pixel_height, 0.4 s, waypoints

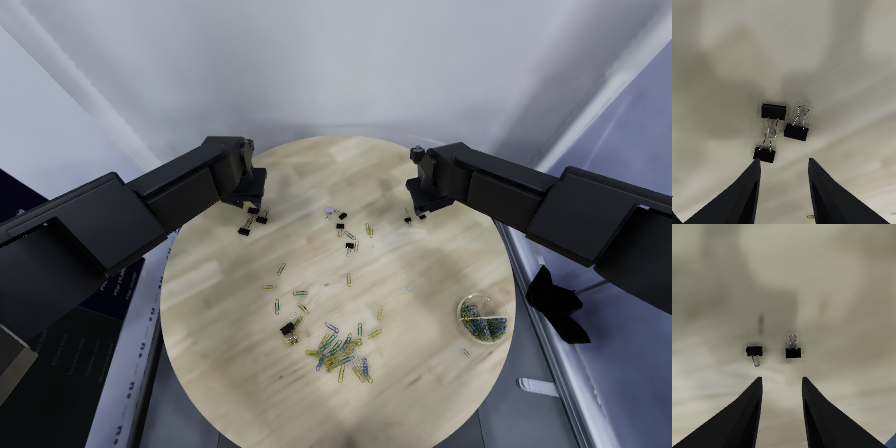R 199 593 368, 1 100 1, 97 -1 26, 30. L -203 573 373, -2 100 1, 100 2 -3, 37. Base. Camera 645, -1 87 49, 100 1 0

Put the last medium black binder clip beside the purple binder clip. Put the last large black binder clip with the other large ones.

R413208079501518498501 L259241076501471501501
